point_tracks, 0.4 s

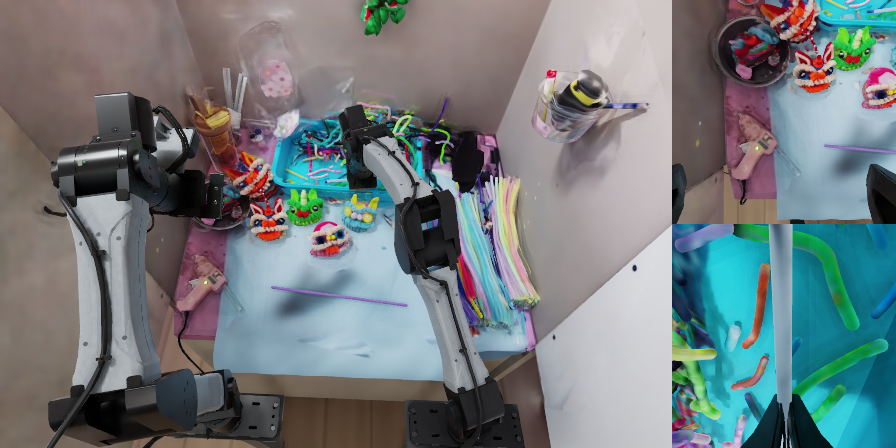R 57 -116 1051, -2 18 98, 7 98 -18, 6. L -238 -40 670, 3 6 100, 100 4 -3, 98. Camera 860, -1 -54 -84
0: (362.6, 162.6, 0.933)
1: (358.3, 173.4, 1.053)
2: (359.0, 183.1, 1.048)
10: (154.7, 188.5, 0.550)
11: (225.3, 200.6, 0.668)
12: (153.0, 197.7, 0.671)

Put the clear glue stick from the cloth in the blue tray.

0: (363.2, 161.3, 0.933)
1: (359.4, 172.8, 1.052)
2: (360.0, 180.4, 1.049)
